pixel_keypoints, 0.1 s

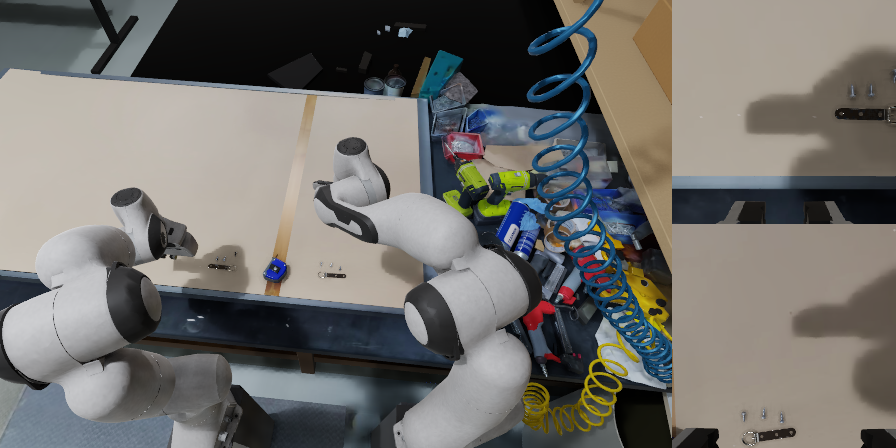R 39 -39 1133, 1 51 86, 98 16 -11, 69. L -495 92 1127, -2 55 83, 100 9 -4, 19. Camera 1154, 2 -55 -83

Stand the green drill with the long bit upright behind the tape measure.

R548440513526473510559476517 L318514500341547500326545500
